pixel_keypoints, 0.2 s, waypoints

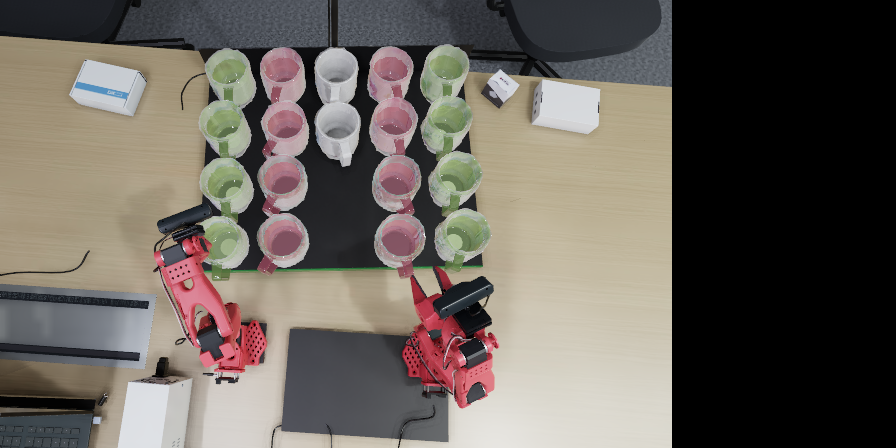R 146 90 731, -33 -55 77, -92 39 -11, 36. L -258 63 811, -7 11 99, 68 -73 13, 19. Camera 919, 0 -25 -97

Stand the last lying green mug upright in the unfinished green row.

R626659500602569500571591500 L343555467367532471350559473
